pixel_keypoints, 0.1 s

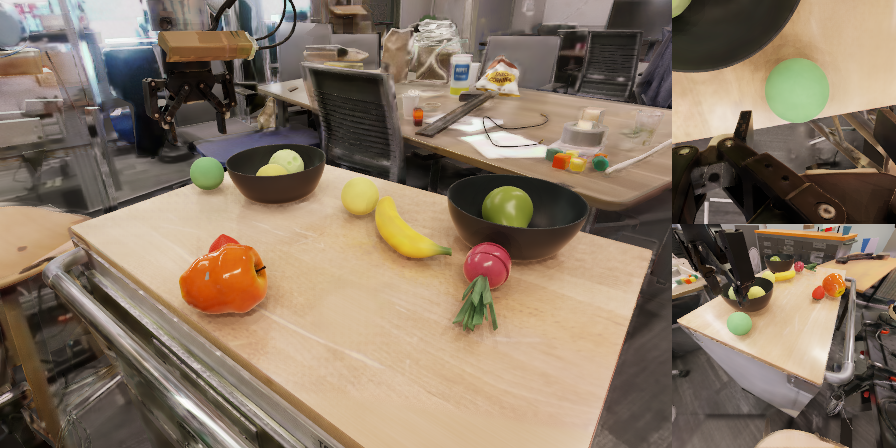R -241 -152 718, 1 89 46, -77 30 -56, 85. Camera 292, -3 -88 -47

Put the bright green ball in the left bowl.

R351266498393364501335384497
